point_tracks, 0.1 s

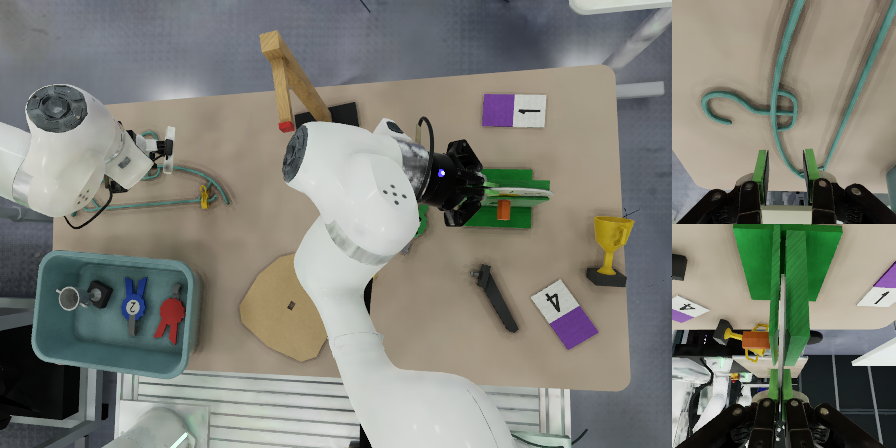R 239 -53 674, 83 8 55, 6 -100 5, 5. L -429 -118 888, -20 9 98, 12 99 -6, 33. Camera 860, -19 -6 -98
0: (434.7, 179.3, 0.608)
1: (488.2, 197.8, 0.673)
2: (488.9, 182.0, 0.675)
10: (109.8, 152.3, 0.770)
11: (129.4, 179.5, 0.886)
12: (127.0, 154.0, 0.889)

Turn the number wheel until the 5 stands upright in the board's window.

0: (434.7, 179.3, 0.608)
1: (488.3, 196.2, 0.673)
2: (488.8, 183.5, 0.674)
10: (103.4, 150.1, 0.773)
11: (123.0, 178.9, 0.887)
12: (120.0, 153.3, 0.892)
